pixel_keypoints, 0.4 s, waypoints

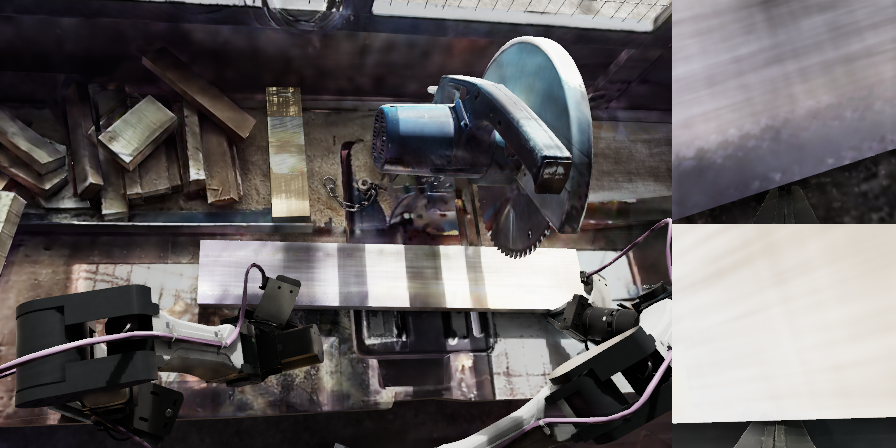R 409 177 1023, -47 5 88, 79 47 39, 0. L -111 157 951, 5 -24 97, 95 32 3, 0. Camera 968, 13 -38 -91

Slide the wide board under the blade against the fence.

R763625506705610507711616507 L420651509441611507430606508
